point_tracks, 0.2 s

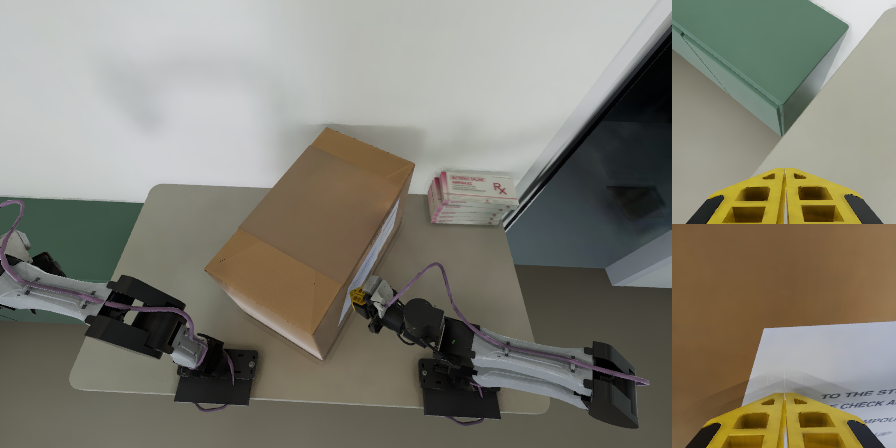R 44 167 769, -80 -34 49, 56 -71 42, 0. L -642 105 726, -39 -6 92, 80 -52 31, 0. Camera 938, 1 -53 -85
0: (400.5, 319.9, 0.710)
1: (352.3, 298.6, 0.765)
2: (356.9, 291.7, 0.773)
10: (19.7, 283.5, 0.616)
11: (51.1, 268.9, 0.729)
12: (41.4, 274.0, 0.723)

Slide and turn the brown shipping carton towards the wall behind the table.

0: (389.3, 321.5, 0.695)
1: (340.1, 297.9, 0.741)
2: (345.0, 291.1, 0.751)
10: (19.7, 283.5, 0.616)
11: (51.1, 269.0, 0.729)
12: (41.4, 274.0, 0.723)
